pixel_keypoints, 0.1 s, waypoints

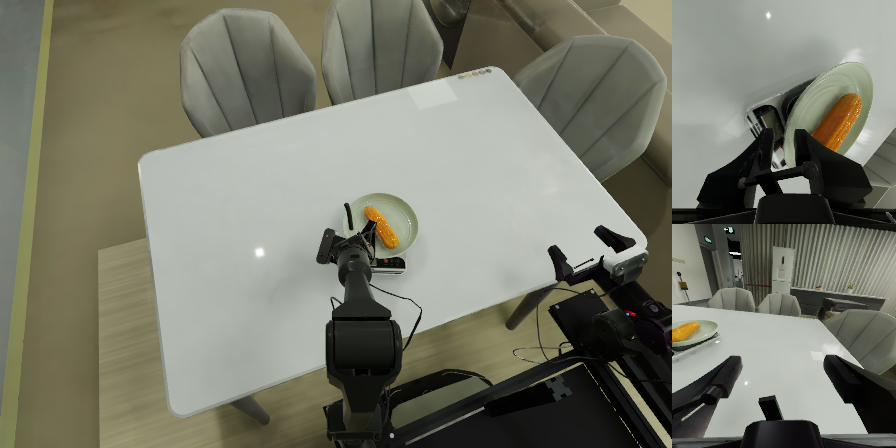R 529 39 861, -34 -72 61, 93 -36 9, 98. L 69 74 957, 19 10 98, 34 -94 3, 22. Camera 925, 0 -51 -86

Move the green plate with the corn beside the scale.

R782593500716541500763512500 L523542502532534501527555502
